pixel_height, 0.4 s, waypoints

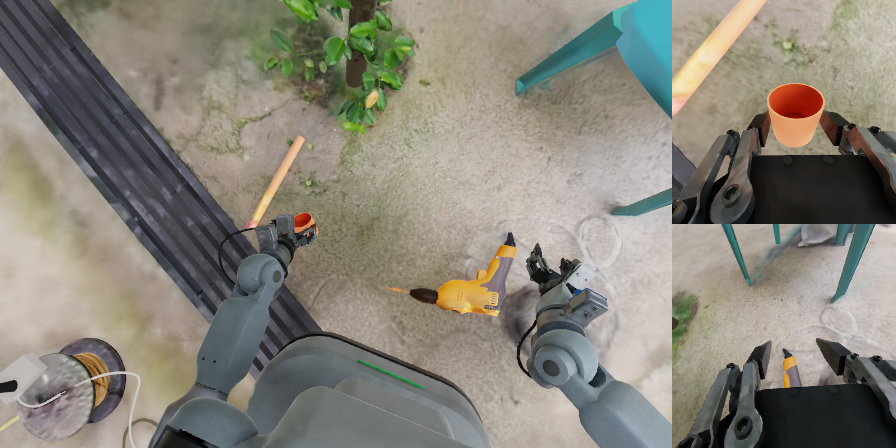R 369 954 14, 24 76 61, 85 14 -51, 66. L -228 1130 96, 16 88 44, 98 -21 7, 61. Camera 1189, -12 99 9, 99 12 0

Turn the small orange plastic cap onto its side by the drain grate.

R550253235500500500501 L309227063471484498459
